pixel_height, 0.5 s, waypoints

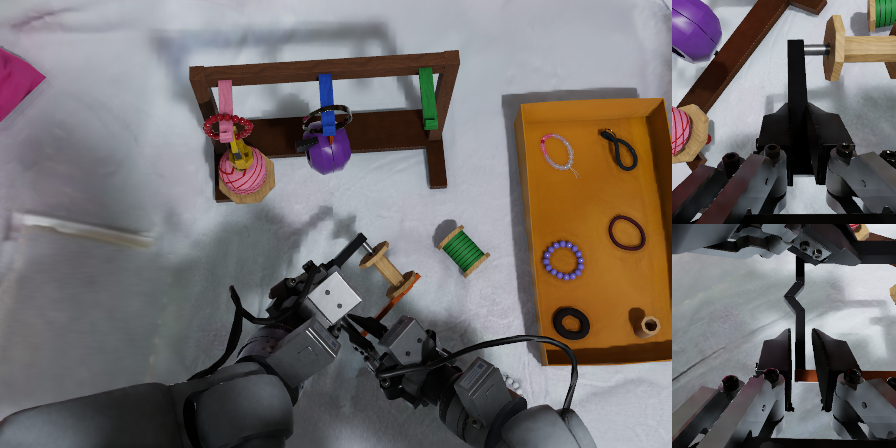R 16 1110 240, -68 47 56, 67 8 74, 15. L -4 1087 306, 30 65 70, 66 38 -64, 12. Camera 1229, 0 95 32, 100 0 0

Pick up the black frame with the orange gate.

R350324120500500500485 L332268141500500500517
